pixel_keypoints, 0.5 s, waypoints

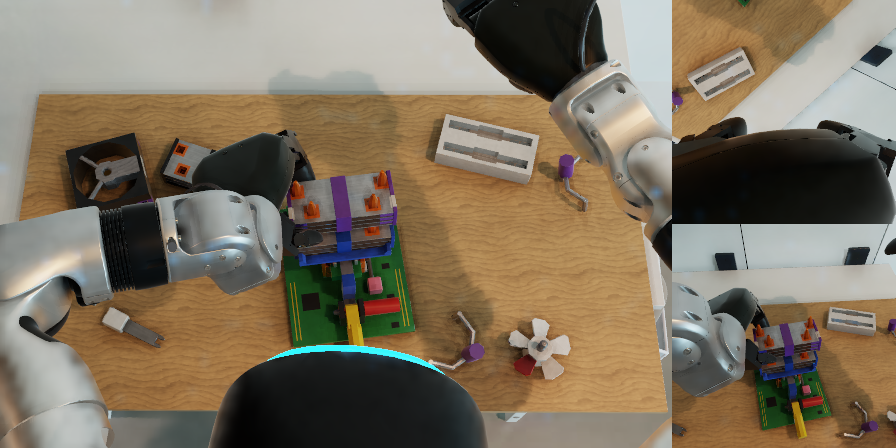R 129 -151 719, -21 -4 98, -74 -64 -18, 55, tips -32 50 137, -33 114 128, -56 40 57. L -26 -15 795, 47 31 83, -11 -91 41, 43, tips 5 57 133, 6 108 136, 43 42 57. Camera 859, -1 -38 -92

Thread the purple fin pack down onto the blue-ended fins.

R717189500687281501617182499t500501500i500500500 L403412511474470498476499519t500500500i500500500
